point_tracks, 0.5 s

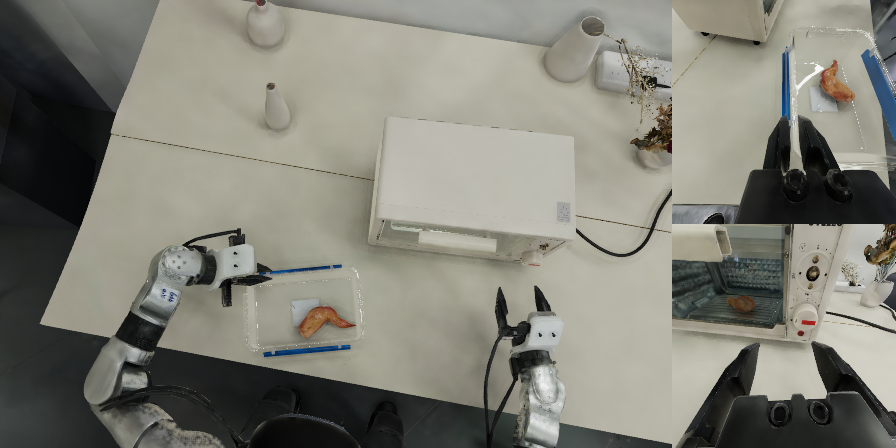R 311 120 857, -2 -87 50, 100 -3 -2, 55. L -122 90 876, 76 14 63, 9 94 -32, 7. Camera 928, 0 -29 -96
0: (533.0, 364.8, 0.798)
1: (495.6, 294.9, 0.858)
2: (539.7, 293.4, 0.857)
10: (202.2, 269.6, 0.800)
11: (266.5, 283.0, 0.872)
12: (265.9, 268.2, 0.880)

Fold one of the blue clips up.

0: (533.0, 370.0, 0.800)
1: (480.7, 307.8, 0.857)
2: (523.5, 292.3, 0.843)
10: (219.8, 262.7, 0.805)
11: (280.5, 284.7, 0.872)
12: (282.0, 273.5, 0.879)
